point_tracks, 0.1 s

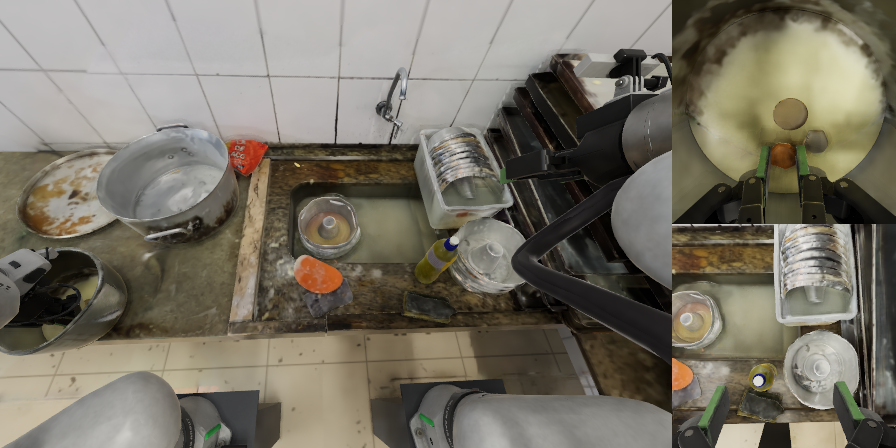R 311 -76 440, -7 3 100, 100 -3 7, 91. L -607 218 635, -4 51 86, 94 -27 20, 27. Camera 864, 5 -51 -86
0: (609.8, 156.0, 0.320)
1: (497.0, 177.0, 0.436)
2: (562.6, 176.0, 0.443)
10: (24.9, 305.0, 0.532)
11: (84.7, 315.2, 0.639)
12: (61.9, 321.9, 0.630)

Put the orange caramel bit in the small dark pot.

10: (26.9, 304.8, 0.537)
11: (85.9, 314.9, 0.645)
12: (63.2, 321.6, 0.635)
